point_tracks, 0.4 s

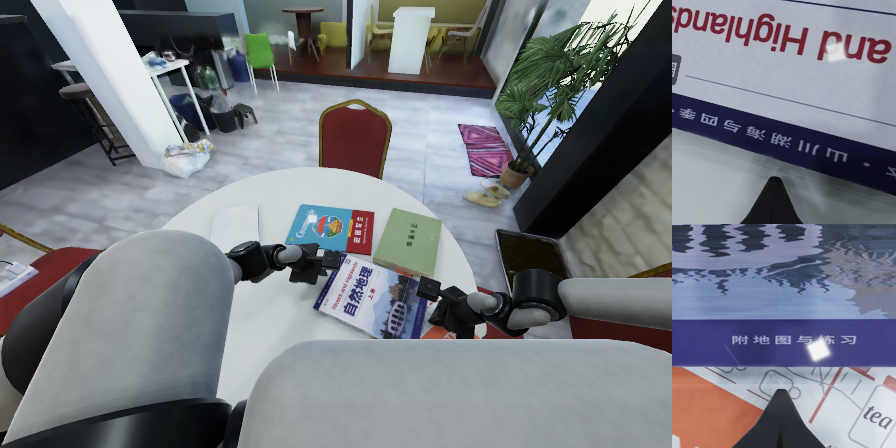R 233 233 567, -36 53 77, 44 -63 64, 0. L -35 139 658, 52 49 70, -18 87 -47, 0. Base. Camera 590, 0 -69 -72
0: (474.3, 308.8, 0.474)
1: (432.8, 325.3, 0.560)
2: (434.3, 317.8, 0.573)
10: (295.7, 257.3, 0.574)
11: (322.6, 277.5, 0.653)
12: (324.1, 270.6, 0.663)
base: (0.000, 0.000, 0.000)

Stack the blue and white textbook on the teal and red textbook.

0: (469.7, 306.3, 0.478)
1: (429.2, 322.6, 0.564)
2: (430.7, 315.1, 0.577)
10: (298.6, 259.1, 0.573)
11: (325.2, 279.3, 0.652)
12: (326.6, 272.4, 0.662)
